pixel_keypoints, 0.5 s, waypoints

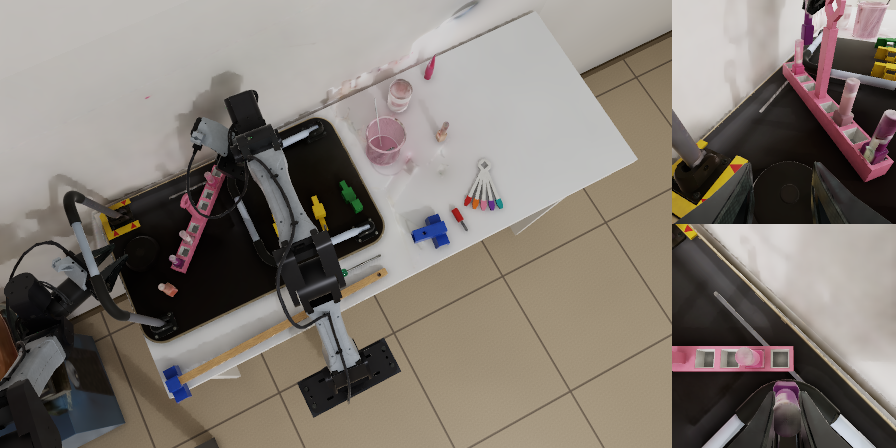R -237 -139 1190, -55 4 84, 30 -92 24, 14. L -460 63 1173, 59 -67 45, 79 59 -16, 36. Camera 1249, 0 -26 -97

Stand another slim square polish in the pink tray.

R396386503372405504375392501 L235607500292558499271532500
